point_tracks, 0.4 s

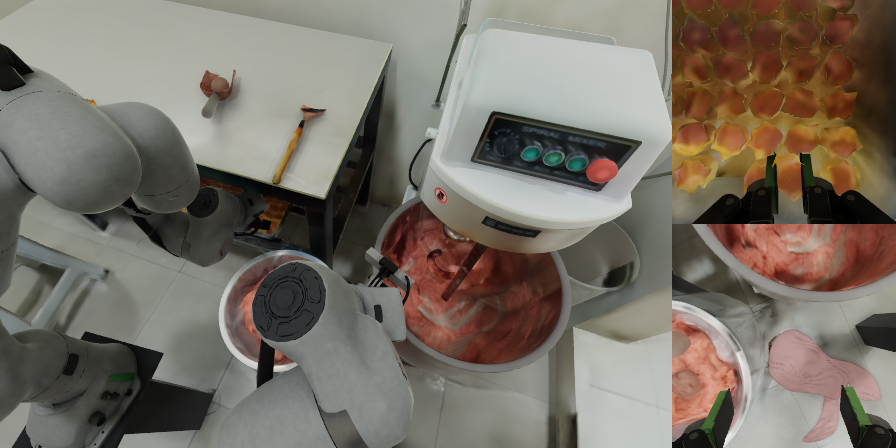R 45 189 578, 25 36 90, 73 53 -42, 88. L -246 1 1015, 10 13 99, 97 23 -13, 21. Camera 1353, 0 -52 -85
0: (345.9, 324.0, 0.470)
1: (339.0, 310.3, 0.601)
2: (385.1, 350.7, 0.555)
10: (243.2, 218.8, 0.897)
11: (263.9, 225.9, 1.012)
12: (251.7, 222.9, 1.018)

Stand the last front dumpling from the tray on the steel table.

10: (240.3, 213.4, 0.833)
11: (259.0, 218.9, 0.952)
12: (245.5, 215.4, 0.953)
